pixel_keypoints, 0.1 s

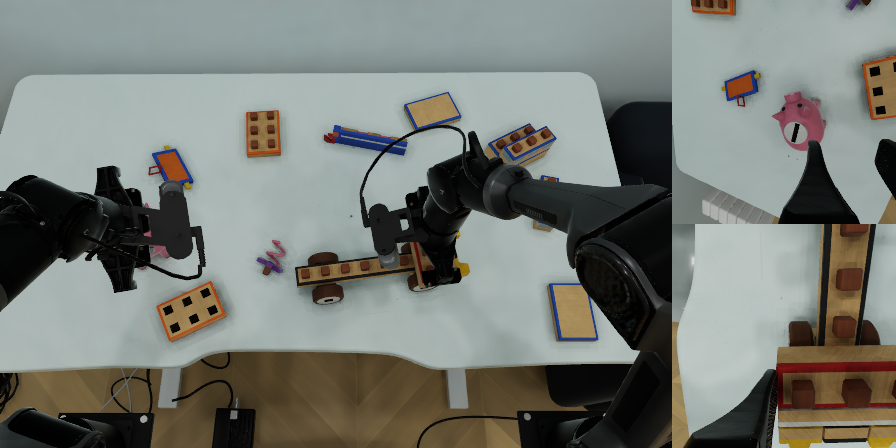R 140 42 814, -1 41 91, -14 -90 41, 99. L -252 10 673, 1 6 100, 16 98 -6, 42. Camera 854, 1 -40 -92

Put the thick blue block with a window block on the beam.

R612450464608559468588450471 L264504500310544500304479500
